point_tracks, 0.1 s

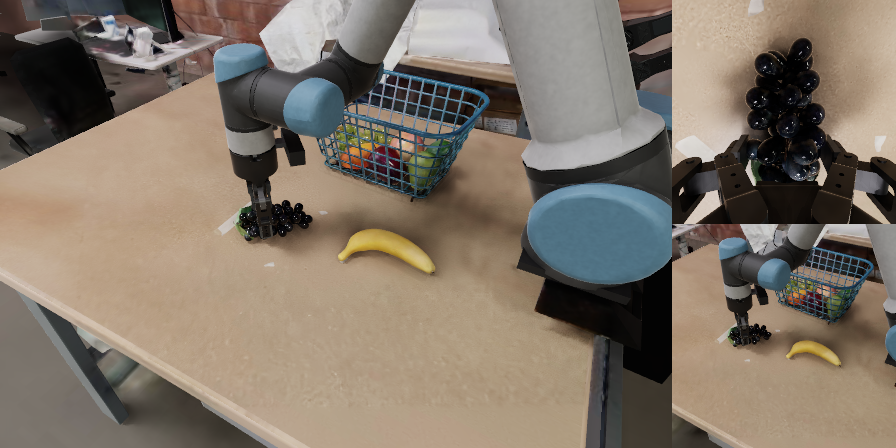R -134 -8 782, 1 78 63, 26 61 -75, 60. Camera 511, -1 -78 -63
0: (255.2, 163.1, 0.707)
1: (260.9, 207.0, 0.812)
2: (266.4, 233.1, 0.752)

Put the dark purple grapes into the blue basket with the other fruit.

0: (254.6, 161.8, 0.707)
1: (262.0, 212.0, 0.797)
2: (264.7, 225.1, 0.767)
